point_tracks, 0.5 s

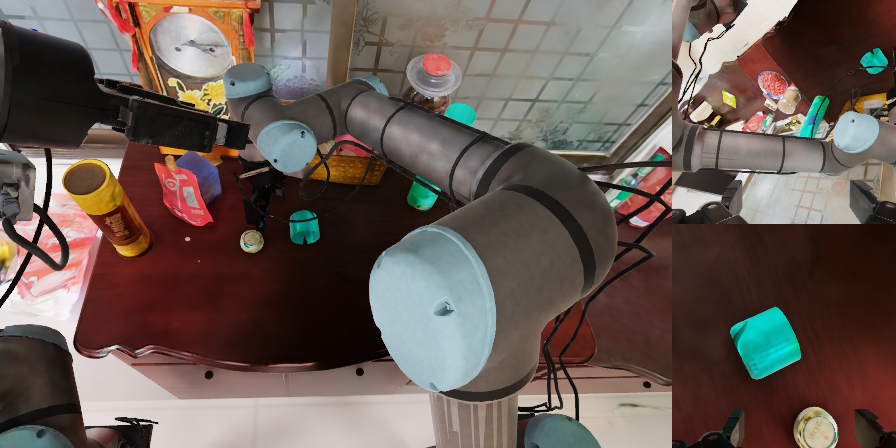R -136 -18 897, 1 67 74, -30 71 -64, 88. L -109 -91 394, 66 -1 75, -70 -36 62, 87. Camera 959, 8 -51 -86
0: (263.5, 171.8, 0.808)
1: (280.8, 198.0, 0.932)
2: (260.5, 234.1, 0.863)
10: (70.7, 96.7, 0.305)
11: (189.0, 113.5, 0.428)
12: (251.6, 138.7, 0.361)

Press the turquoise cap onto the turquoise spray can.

0: (289.7, 153.0, 0.849)
1: (316.8, 199.1, 0.935)
2: (271.0, 212.7, 0.891)
10: (70.7, 96.8, 0.305)
11: (188.9, 113.6, 0.428)
12: (251.6, 138.7, 0.361)
